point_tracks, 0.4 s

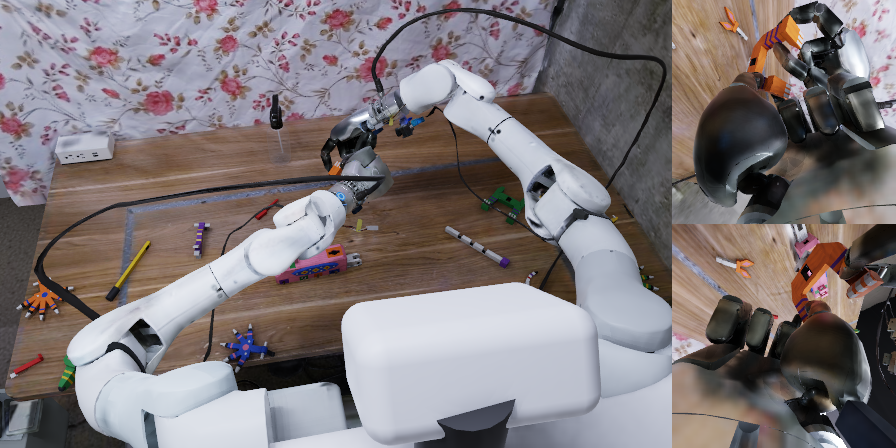R 7 -101 1143, -25 93 27, 66 37 -65, 14, tips 4 -160 235, 4 -182 237, 9 -149 145, 31 -152 139, 49 -153 126. L 55 -72 1107, -15 5 99, 57 -81 13, 11, tips -29 161 222, -29 181 220, -17 158 128, 3 162 122, 21 171 111. Camera 1060, 0 -62 -78
0: (354.1, 121.1, 1.111)
1: (334.1, 174.0, 1.154)
2: (344.6, 178.9, 1.132)
3: (0.004, -0.160, 0.235)
4: (0.004, -0.182, 0.237)
5: (0.009, -0.149, 0.145)
6: (0.031, -0.152, 0.139)
7: (0.049, -0.153, 0.126)
10: (375.7, 181.4, 0.988)
11: (367.0, 183.1, 1.109)
12: (358.7, 195.1, 1.105)
13: (-0.029, 0.161, 0.222)
14: (-0.029, 0.181, 0.220)
15: (-0.017, 0.158, 0.128)
16: (0.003, 0.162, 0.122)
17: (0.021, 0.171, 0.111)

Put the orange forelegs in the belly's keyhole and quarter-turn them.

0: (354.1, 120.8, 1.112)
1: (332.0, 172.8, 1.159)
2: (346.9, 179.7, 1.128)
3: (0.002, -0.154, 0.238)
4: (0.003, -0.186, 0.238)
10: (375.6, 181.9, 0.988)
11: (365.6, 185.7, 1.108)
12: (360.2, 193.6, 1.106)
